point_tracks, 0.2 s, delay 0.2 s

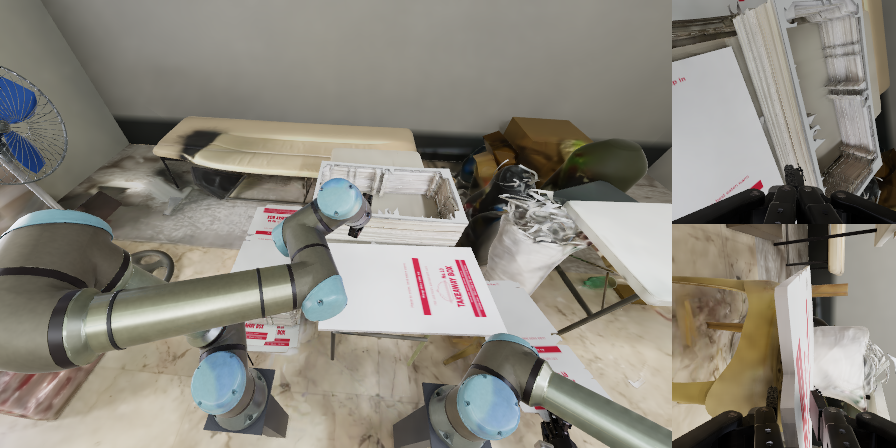R 766 671 924, 26 -41 87, 11 -89 -45, 28. L 86 -16 755, 27 9 96, 35 -94 -1, 0. Camera 912, 2 -69 -72
0: (563.2, 446.5, 0.819)
1: (542.9, 411.5, 0.935)
2: (549.3, 404.0, 0.913)
10: (357.2, 213.3, 0.640)
11: (366.0, 215.4, 0.755)
12: (363.7, 221.7, 0.756)

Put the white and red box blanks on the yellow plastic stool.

0: (559.1, 447.9, 0.831)
1: (537.4, 416.7, 0.953)
2: (545.0, 405.5, 0.929)
10: (357.1, 213.3, 0.641)
11: (366.0, 215.4, 0.755)
12: (363.7, 221.7, 0.756)
